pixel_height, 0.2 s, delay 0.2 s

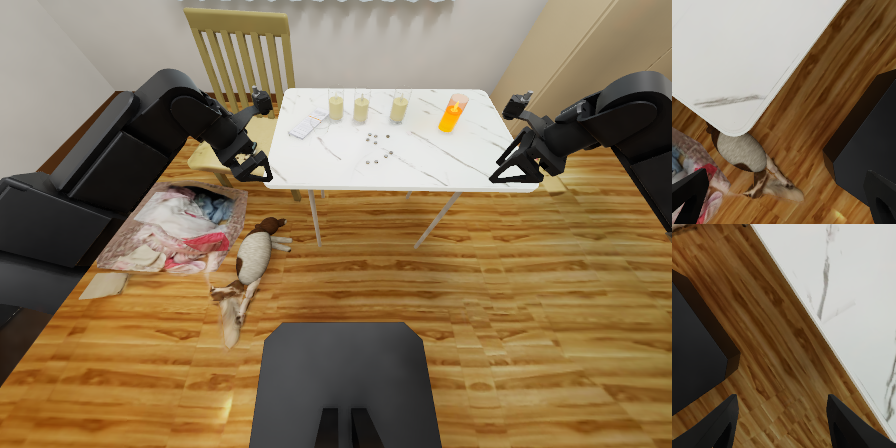R 335 326 315, -32 92 22, 57 0 82, 54. L -173 335 347, 30 93 22, 58 0 -82, 100. Base. Camera 468, 0 87 50, 100 0 0

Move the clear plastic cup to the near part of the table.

R500170143500500500501 L257163134500500500499 B520503500
